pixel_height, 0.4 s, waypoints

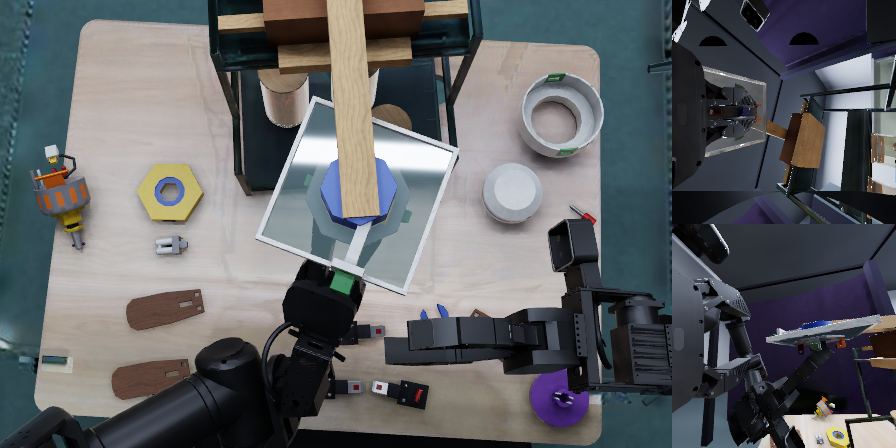R 57 810 47, -98 -20 -2, -19 98 -10, 83. L 26 853 207, 28 -63 72, -93 1 37, 18. Camera 1206, 0 98 20, 100 0 0

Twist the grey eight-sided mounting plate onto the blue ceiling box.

R426334378522510471511 L361195352501500500510
